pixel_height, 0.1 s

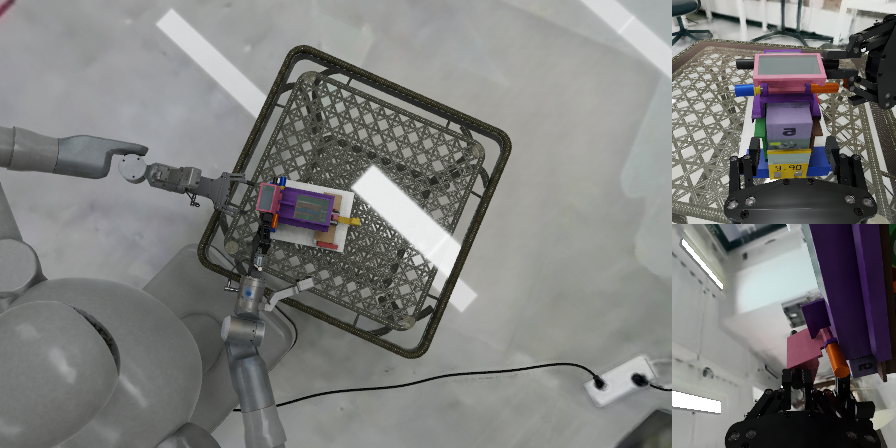R -158 1310 143, 19 0 98, -32 94 7, 10. L -217 1361 201, 95 24 -21, -22 0 -98, 63. Camera 1491, 0 99 10, 100 0 0

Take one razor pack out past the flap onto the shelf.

R266219181500500500494 L250198128499499501499
